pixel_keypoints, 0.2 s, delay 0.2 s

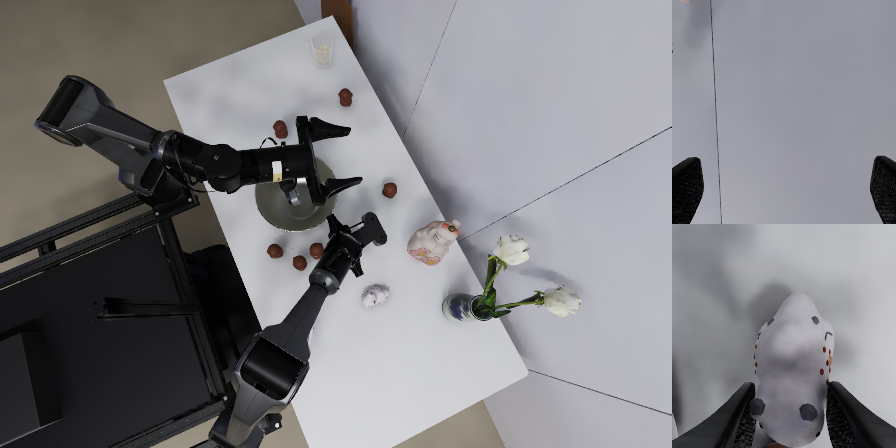R 26 50 906, 5 -1 100, 45 89 -2, 36. L 22 -120 622, 95 -15 27, -21 -95 22, 87. Camera 953, 0 -23 -97

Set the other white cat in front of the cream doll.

R508537529503512525516550525 L446410500506357501519443499
